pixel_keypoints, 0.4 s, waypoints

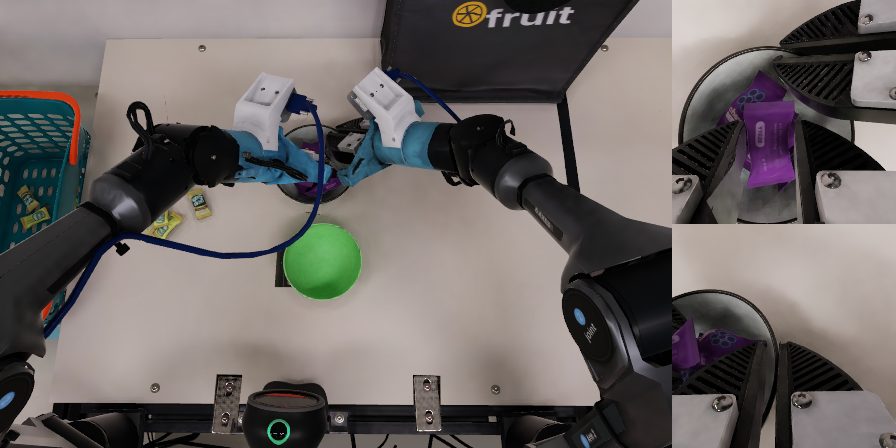R 5 -131 708, -65 -20 74, 63 -68 37, 7. L -43 -91 677, 43 -10 90, 87 30 -38, 31. Camera 847, -1 -27 -96

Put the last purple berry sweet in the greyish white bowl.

R562378501498376502507364498 L423403497491414493452397502
